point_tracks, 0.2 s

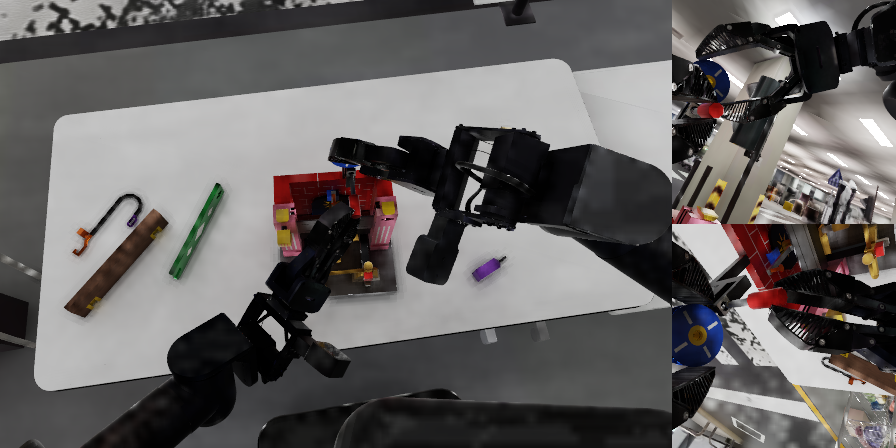R 23 -91 672, -65 -19 74, -71 -20 -68, 55. L 16 -14 694, 54 -84 -6, 50 26 83, 14. Camera 925, 0 -36 -93
0: (417.9, 168.4, 0.583)
1: (369.6, 166.8, 0.697)
2: (333.0, 151.0, 0.646)
10: (302.9, 283.2, 0.701)
11: (352.2, 217.7, 0.708)
12: (341.2, 211.3, 0.680)

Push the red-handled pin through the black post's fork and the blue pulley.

0: (417.8, 168.3, 0.583)
1: (360.0, 162.7, 0.683)
2: (343.5, 155.6, 0.660)
10: (302.8, 281.2, 0.702)
11: (349.7, 214.4, 0.703)
12: (343.1, 210.6, 0.686)
